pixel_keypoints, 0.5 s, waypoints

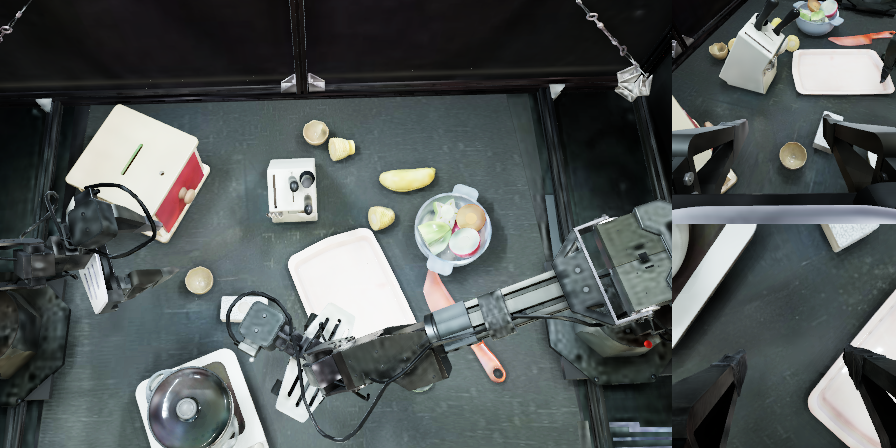R -56 196 921, -36 16 92, 46 -83 33, 62. L -240 34 892, 77 -9 63, 38 86 -34, 62. Camera 1007, 1 -36 -93

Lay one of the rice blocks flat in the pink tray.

R491803446457837456493760457 L249563458338602485324517477
